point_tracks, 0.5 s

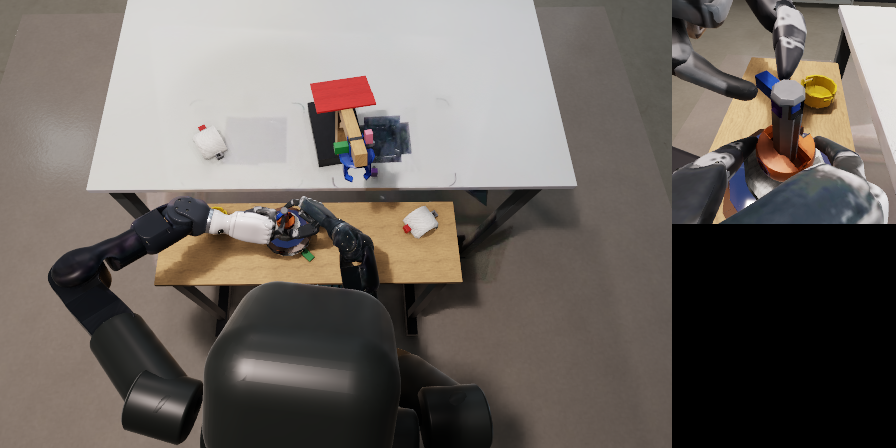R -130 -8 1124, -87 27 42, -12 -93 36, 45, tips -1 83 170, 6 146 175, -6 102 117, -26 105 118, -44 107 116. L -135 -19 1069, 60 -39 70, 71 65 -25, 17, tips -6 85 180, -5 127 183, 9 98 122, 27 101 123, 45 104 119. Camera 1085, 0 -37 -93
0: (325.3, 207.3, 1.074)
1: (285.3, 233.0, 1.113)
2: (283.4, 209.1, 1.136)
3: (-0.001, 0.083, 0.170)
4: (0.006, 0.146, 0.175)
5: (-0.006, 0.102, 0.117)
6: (-0.026, 0.105, 0.118)
7: (-0.044, 0.107, 0.116)
10: (241.9, 236.6, 0.986)
11: (284.8, 221.1, 1.064)
12: (274.1, 211.0, 1.074)
13: (-0.006, 0.085, 0.180)
14: (-0.005, 0.127, 0.183)
15: (0.009, 0.098, 0.122)
16: (0.027, 0.101, 0.123)
17: (0.045, 0.104, 0.119)

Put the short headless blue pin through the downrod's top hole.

0: (325.3, 207.3, 1.074)
1: (285.2, 231.5, 1.114)
2: (283.5, 210.5, 1.134)
10: (236.1, 240.8, 0.982)
11: (280.3, 225.7, 1.060)
12: (268.2, 214.1, 1.071)
